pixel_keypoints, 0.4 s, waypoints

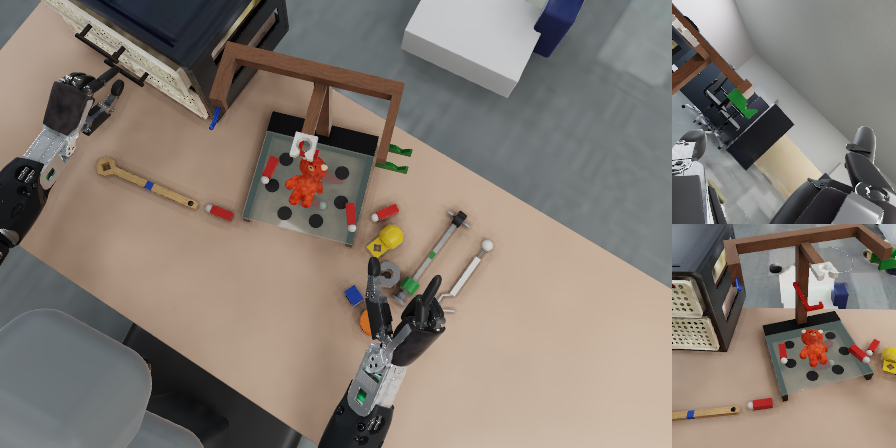R 98 62 866, 6 -99 -13, 62 14 -77, 104, tips 23 -34 158, 11 101 145, -2 34 79, -16 33 80, -26 24 71. L -393 -265 1106, 55 -75 36, 11 -37 -92, 32, tips -23 19 162, -10 61 148, 2 34 81, 17 32 80, 27 23 72. Camera 1097, 1 -23 -97

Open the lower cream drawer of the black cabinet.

L245339507289259509294282504t500500500i500500500
